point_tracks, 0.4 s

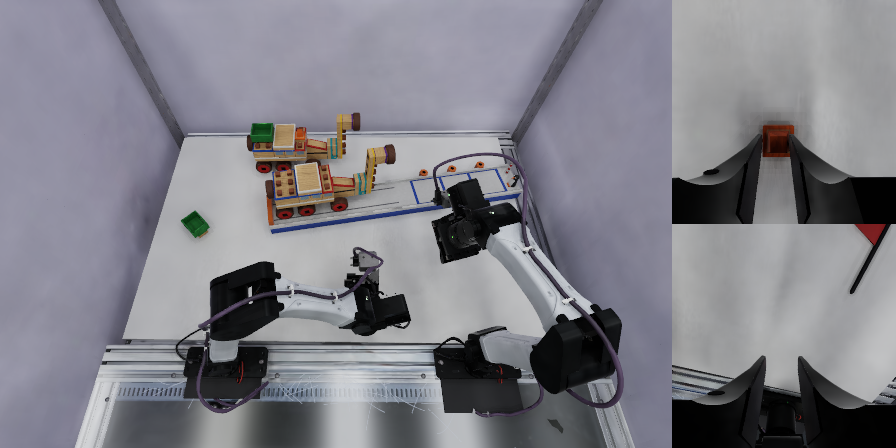R 276 79 906, -7 20 98, 96 -25 12, 29. L 67 181 967, 2 -32 95, 100 -2 -3, 25. Camera 960, -2 -51 -86
0: (469.5, 249.5, 0.789)
1: (439.6, 258.7, 0.903)
2: (458.3, 253.5, 0.909)
10: (363.7, 319.3, 0.853)
11: (370.2, 293.2, 0.966)
12: (352.9, 293.5, 0.967)

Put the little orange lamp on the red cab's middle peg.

0: (469.6, 249.6, 0.789)
1: (439.5, 258.8, 0.903)
2: (458.4, 253.6, 0.909)
10: (364.5, 319.4, 0.853)
11: (365.8, 293.2, 0.966)
12: (358.2, 293.4, 0.967)
